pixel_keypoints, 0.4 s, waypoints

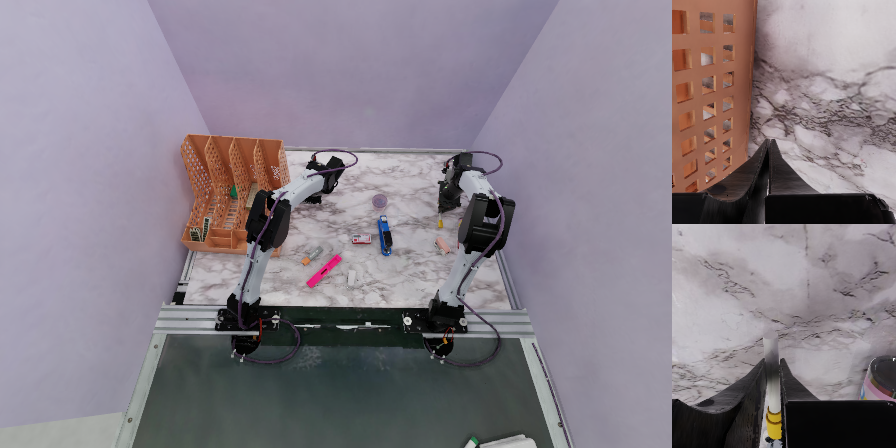R 411 -58 1080, 3 24 97, 99 15 -7, 8. L -130 -93 1065, -48 -1 87, 86 20 48, 0. Camera 939, 2 -50 -86

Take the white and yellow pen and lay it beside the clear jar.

R615468518602483515606485516 L475463527464466521459464520
